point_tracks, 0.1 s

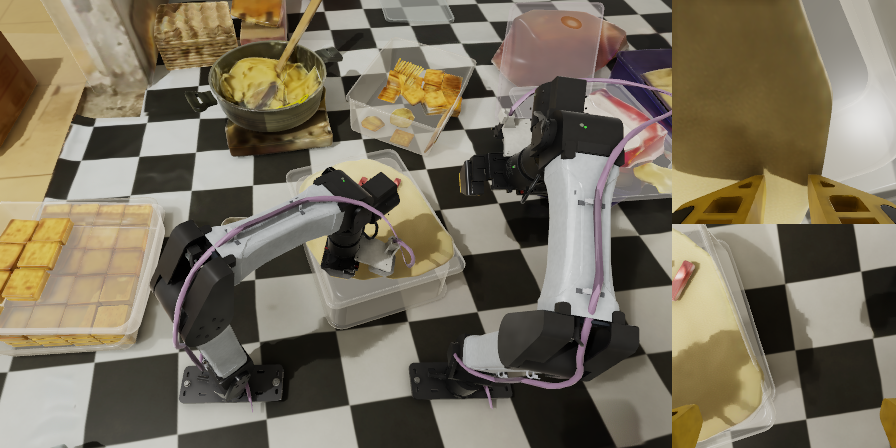R 293 -73 701, -2 12 99, 100 -2 2, 94. L 13 80 782, -1 48 88, -20 86 -47, 21. Camera 842, 2 -56 -83
0: (532.4, 166.2, 0.582)
1: (466.3, 184.4, 0.699)
2: (528.7, 183.4, 0.702)
10: (344.2, 236.6, 0.677)
11: (340.5, 272.9, 0.772)
12: (344.4, 254.4, 0.792)

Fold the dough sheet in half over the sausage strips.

0: (532.4, 166.2, 0.582)
1: (466.2, 184.3, 0.699)
2: (528.7, 183.3, 0.702)
10: (344.3, 236.4, 0.677)
11: (341.2, 269.5, 0.775)
12: (343.8, 257.3, 0.788)
